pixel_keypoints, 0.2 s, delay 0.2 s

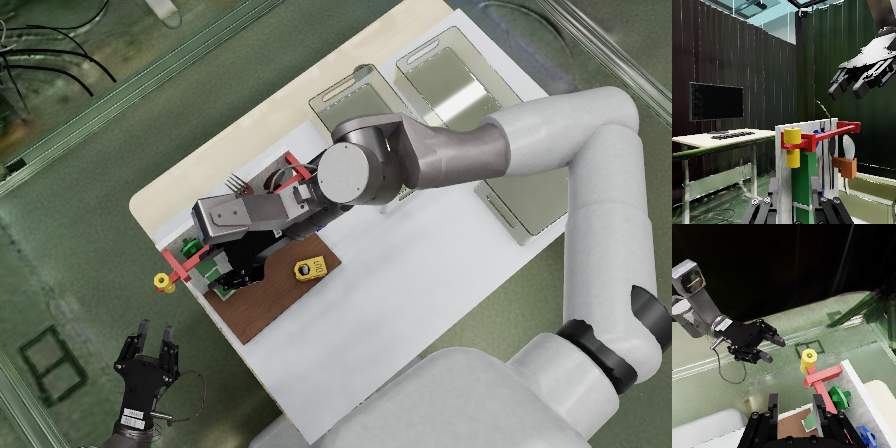R -161 59 857, -73 46 51, -36 -89 29, 32. L -258 154 932, 23 -97 -6, 97 24 -9, 29. Camera 1206, 0 -31 -95

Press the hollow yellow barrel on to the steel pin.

done
